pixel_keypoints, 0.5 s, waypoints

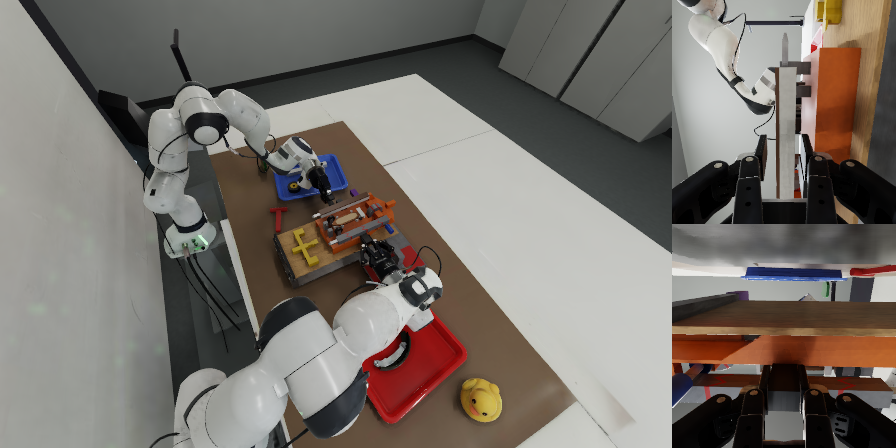R 109 57 1002, -44 -71 54, -90 36 -26, 25. L -18 -90 1078, 41 72 -56, 0 61 79, 33. Camera 951, 0 -61 -79

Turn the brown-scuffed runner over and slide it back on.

R547563504532523501527526508 L487443486497481489497465480
